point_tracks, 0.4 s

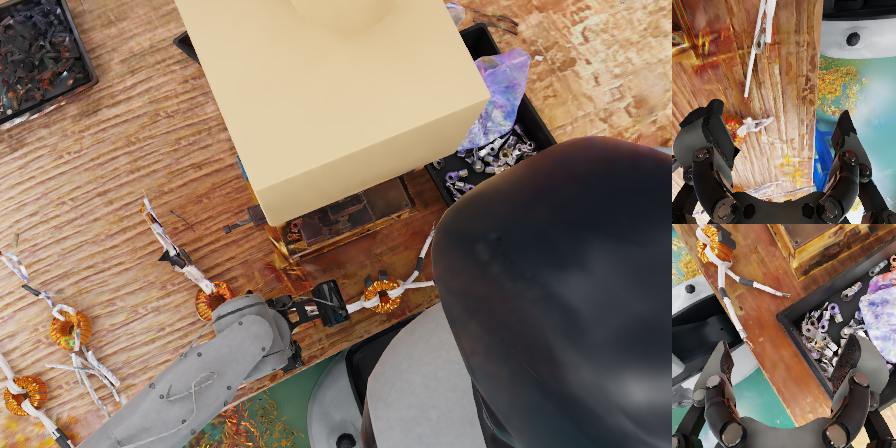R 282 -24 1038, -66 11 75, 10 -97 23, 100. L -80 189 1043, 14 15 98, 38 91 -19, 95. Camera 1174, 0 -19 -98
0: (570.1, 200.2, 0.948)
1: (501.6, 244.8, 1.024)
2: (504.6, 176.0, 1.052)
10: (271.6, 337.3, 0.926)
11: (300.9, 367.6, 1.032)
12: (276.5, 303.8, 1.054)

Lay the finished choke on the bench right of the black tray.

0: (552.5, 211.3, 0.953)
1: (492.9, 262.7, 1.027)
2: (485.8, 193.8, 1.057)
10: (245.0, 350.2, 0.915)
11: (273.0, 380.4, 1.023)
12: (247.2, 315.7, 1.044)
